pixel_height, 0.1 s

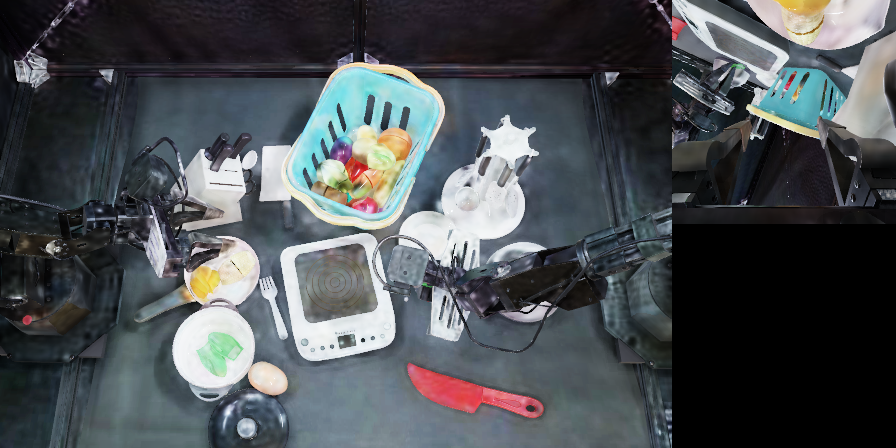R 118 936 295, -40 87 30, -25 21 -94, 3. L -169 848 350, 86 45 24, -41 36 84, 62. Camera 980, -1 92 39, 100 1 0

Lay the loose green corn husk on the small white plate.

R419284046500499501497 L223229131
